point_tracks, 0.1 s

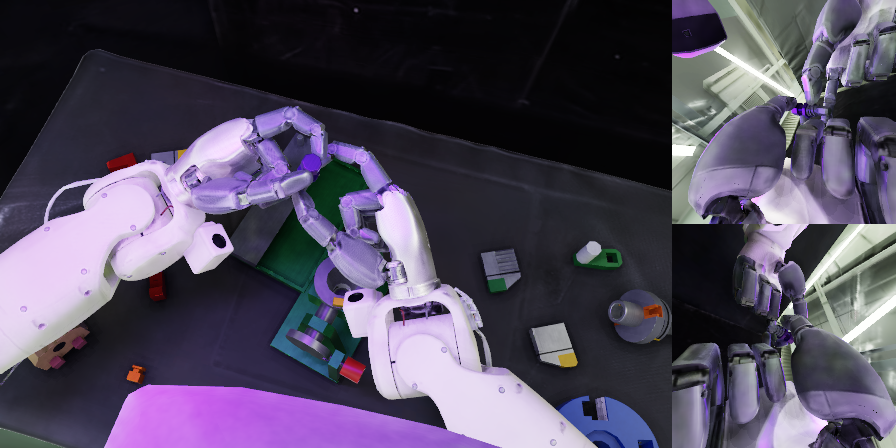R -26 -44 571, -88 -47 -2, -44 84 -31, 29, tips -45 -75 199, -41 -109 199, -21 -75 99, -2 -79 93, 15 -87 82. L -23 -55 534, 86 26 -44, 44 -80 40, 15, tips -42 86 193, -42 110 196, -20 75 102, 0 77 96, 19 83 84. Camera 796, 0 -40 -92
0: (414.5, 236.2, 0.573)
1: (320.6, 160.5, 0.579)
2: (298.5, 199.9, 0.564)
3: (-0.045, -0.075, 0.199)
4: (-0.041, -0.109, 0.199)
5: (-0.021, -0.075, 0.099)
6: (-0.002, -0.079, 0.093)
7: (0.015, -0.087, 0.082)
10: (213.9, 141.1, 0.587)
11: (320.1, 151.8, 0.541)
12: (303.2, 179.8, 0.527)
13: (-0.042, 0.086, 0.193)
14: (-0.042, 0.110, 0.196)
15: (-0.020, 0.075, 0.102)
16: (0.000, 0.077, 0.096)
17: (0.019, 0.083, 0.084)

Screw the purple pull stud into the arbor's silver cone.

0: (411.6, 234.9, 0.574)
1: (318.5, 158.3, 0.580)
2: (295.2, 199.6, 0.564)
3: (-0.044, -0.075, 0.199)
4: (-0.040, -0.108, 0.198)
10: (213.8, 141.0, 0.586)
11: (316.6, 157.7, 0.538)
12: (306.8, 173.9, 0.530)
13: (-0.042, 0.086, 0.194)
